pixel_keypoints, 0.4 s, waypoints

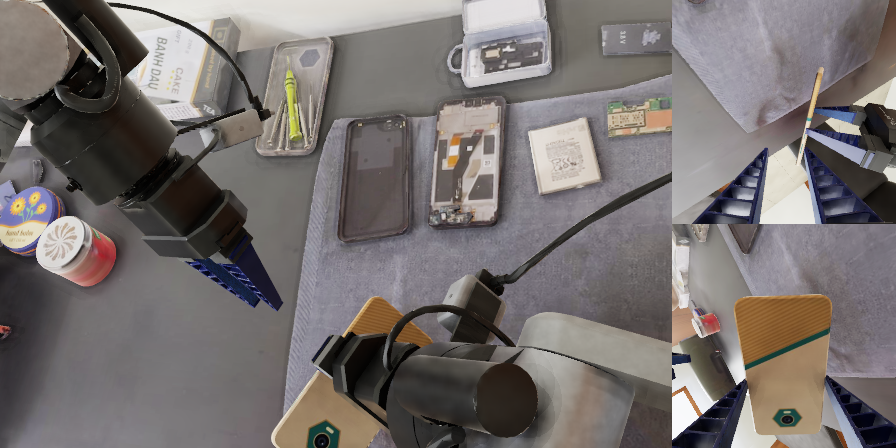R 21 147 664, -30 7 95, 75 63 19, 78. L -65 64 664, 62 65 43, 58 -2 -81, 38. Camera 722, -37 -40 -84

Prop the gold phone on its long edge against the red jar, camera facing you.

R580803492478747480529789483 L354471492458630477427626474
